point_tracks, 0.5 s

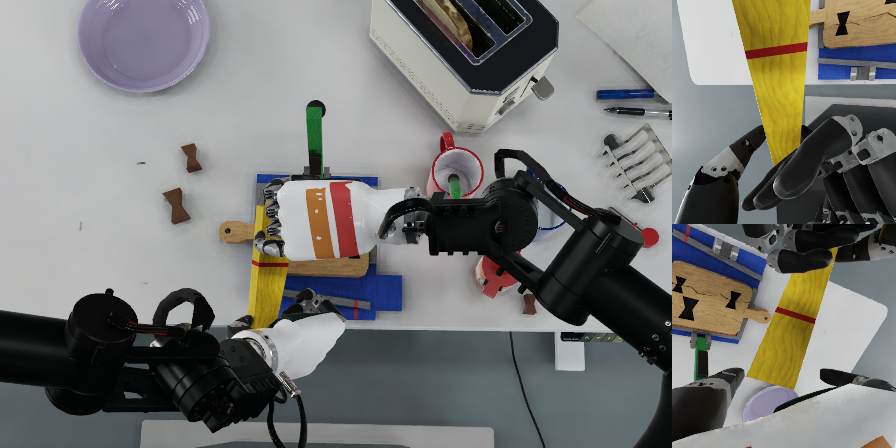R -54 5 976, -42 16 89, -85 27 -45, 55, tips -52 96 198, -57 168 213, -54 106 159, -75 108 152, -95 111 146. L -83 112 1020, -46 -1 89, 88 16 45, 27, tips 34 111 188, 39 172 196, 42 129 142, 58 138 132, 77 145 123. Camera 1260, 0 -22 -97
0: (333.1, 209.4, 0.869)
1: (316.7, 219.3, 0.993)
2: (256.4, 238.0, 0.959)
3: (-0.052, 0.096, 0.198)
4: (-0.057, 0.168, 0.213)
5: (-0.054, 0.106, 0.159)
6: (-0.075, 0.108, 0.152)
7: (-0.095, 0.111, 0.146)
10: (308.7, 334.4, 0.913)
11: (282.5, 324.2, 1.030)
12: (244.7, 319.8, 1.009)
13: (0.034, 0.111, 0.188)
14: (0.039, 0.172, 0.196)
15: (0.042, 0.129, 0.142)
16: (0.058, 0.138, 0.132)
17: (0.077, 0.145, 0.123)

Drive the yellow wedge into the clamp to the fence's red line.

0: (319.9, 209.4, 0.889)
1: (311.0, 221.8, 1.015)
2: (246.7, 241.2, 0.980)
3: (-0.052, 0.097, 0.198)
10: (308.8, 334.5, 0.913)
11: (271.8, 322.9, 1.024)
12: (255.8, 321.1, 1.015)
